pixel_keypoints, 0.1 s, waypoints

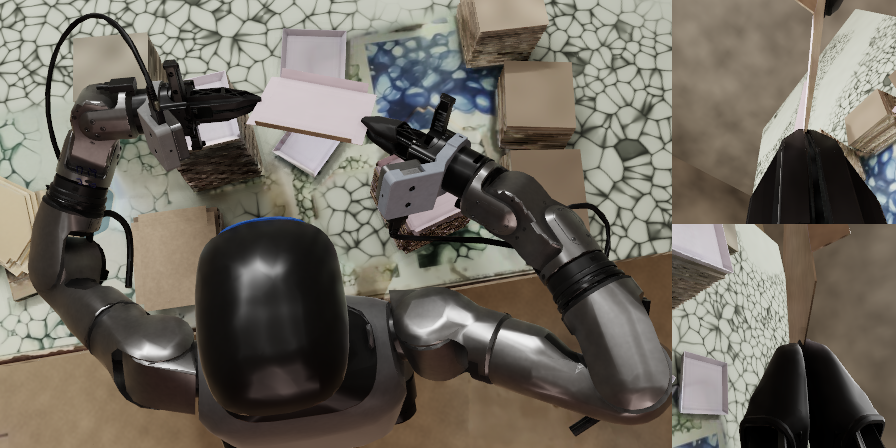R 36 -105 680, -79 -48 38, 10 -72 -69, 0. L -92 -132 696, 100 -9 -1, 7 75 66, 0. Camera 948, 0 -25 -97

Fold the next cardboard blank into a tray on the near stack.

R639431512540376517541353517 L312336497423343510422320509
